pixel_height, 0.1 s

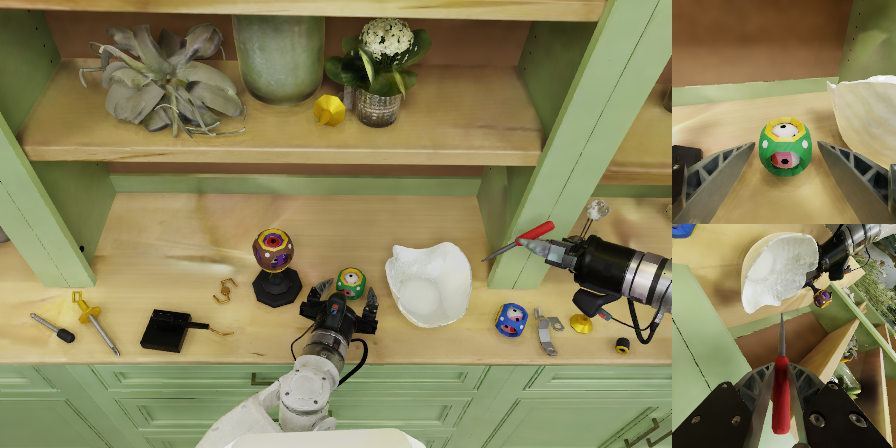R 335 666 541, -74 29 60, -64 -56 -52, 16. L 48 880 576, 26 26 93, 96 0 -27, 75. Camera 909, 2 76 65, 100 -2 0

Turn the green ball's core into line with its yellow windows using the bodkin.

R529237242500500500484 L351285027500500499499
